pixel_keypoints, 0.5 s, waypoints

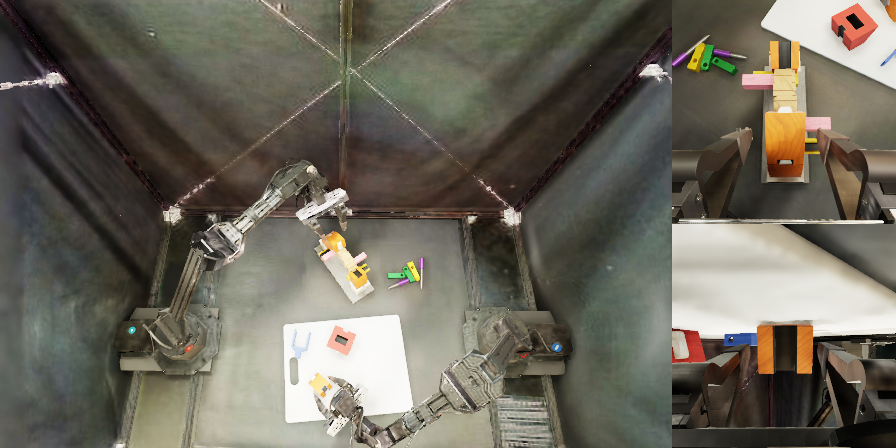R -35 464 1124, -69 -37 63, -66 67 -33, 56. L -7 25 1169, 30 77 56, -83 50 -24, 56. Camera 1247, 0 -44 -90

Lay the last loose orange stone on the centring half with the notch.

R514781511493726510477755513 L485464500486524499509502501
